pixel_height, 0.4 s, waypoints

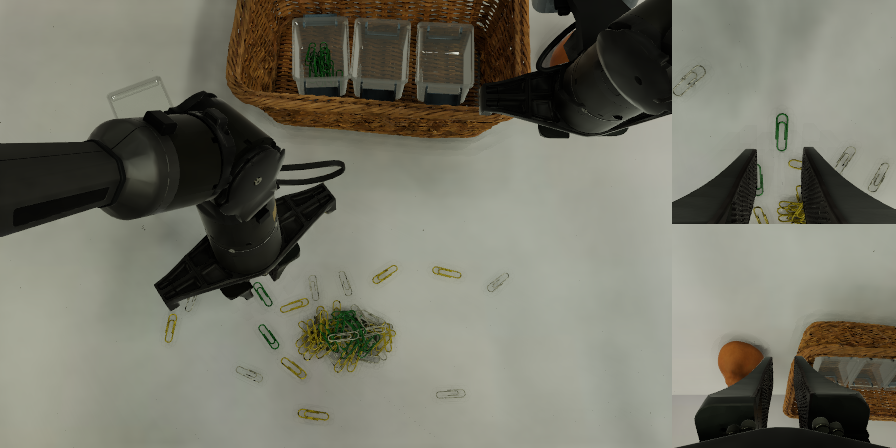R 189 577 374, 0 93 36, -100 0 0, 16. L -80 675 265, 0 100 0, 84 0 55, 23. Camera 724, -1 91 43, 100 1 0

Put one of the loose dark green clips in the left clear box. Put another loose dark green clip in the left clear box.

R563114148500500500499 L262290011500500501501
